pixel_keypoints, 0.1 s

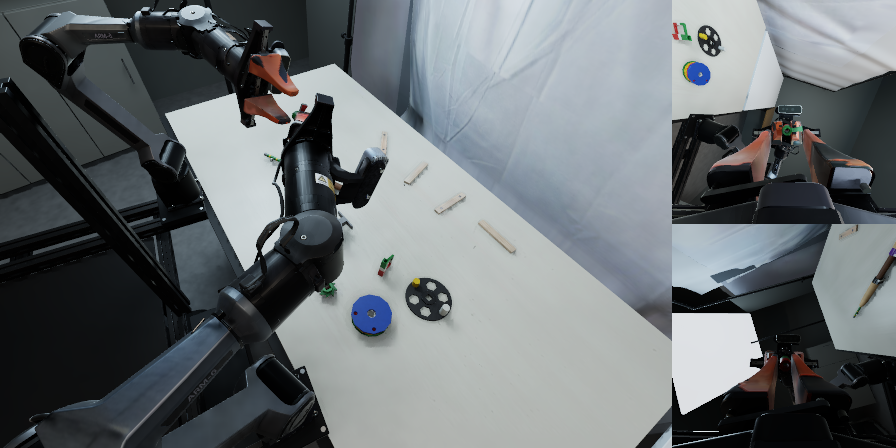R -44 -139 472, -11 -76 65, -32 64 70, 13. L -78 -182 497, 70 66 -29, 32 -64 -69, 38. Camera 688, 1 -61 -79

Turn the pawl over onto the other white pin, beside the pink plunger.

R474440500471347510467364491 L403262498454299500447347494
